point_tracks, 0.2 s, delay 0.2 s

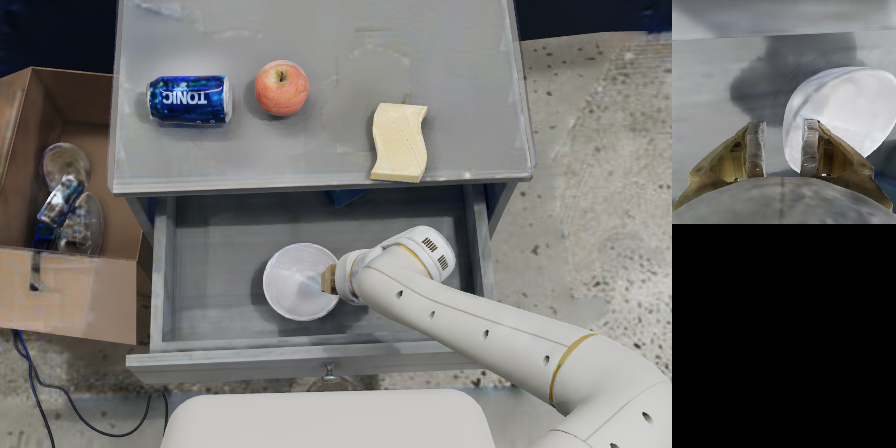R 7 93 1323, -31 14 94, -95 -7 -30, 34. Camera 1083, 0 -38 -93
0: (366.6, 276.9, 1.210)
1: (356.5, 283.7, 1.331)
2: (324.3, 282.1, 1.315)

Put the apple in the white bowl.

0: (371.3, 270.4, 1.158)
1: (373.0, 277.6, 1.285)
2: (314.6, 276.5, 1.257)
